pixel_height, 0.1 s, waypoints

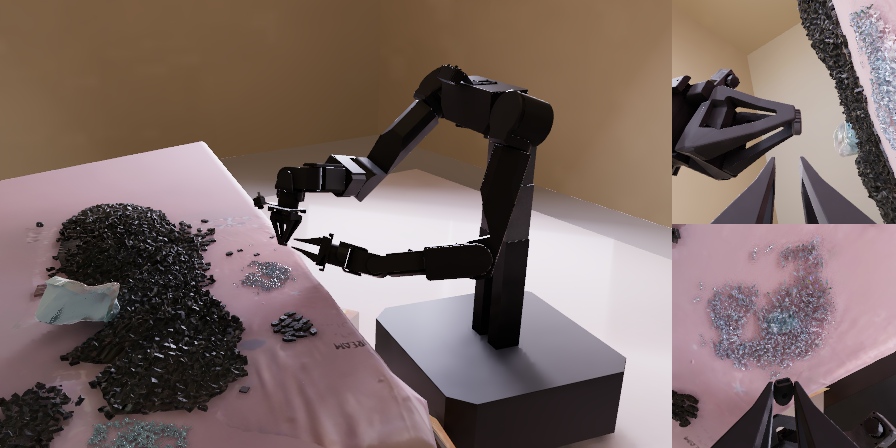R -143 700 1790, -15 96 -22, 45 26 86, 16. L -105 702 1765, -96 -25 10, -27 87 -42, 19. Camera 791, 0 34 94, 100 0 0

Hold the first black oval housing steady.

R282237101500498502484 L297244089501500501499
